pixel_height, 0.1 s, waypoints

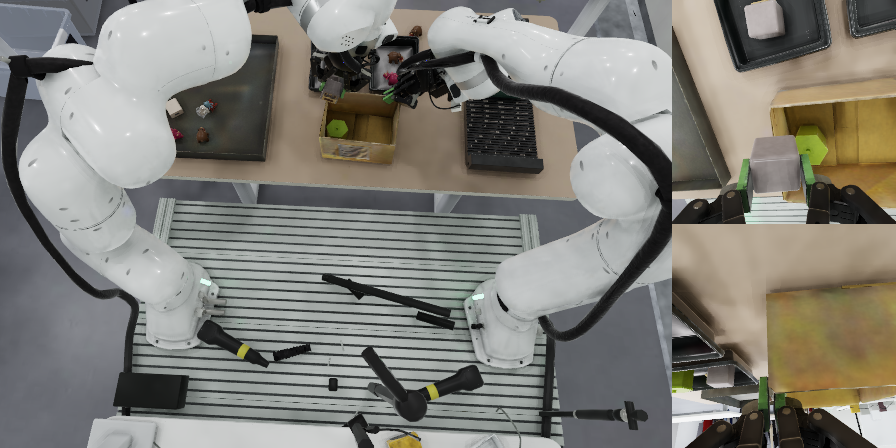R 138 896 667, -64 77 9, -14 0 -99, 4. L -5 834 644, -23 97 5, 94 24 -23, 41. Camera 988, 0 94 34, 100 0 0

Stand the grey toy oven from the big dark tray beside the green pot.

R389097092499499501496 L344100097501489504489
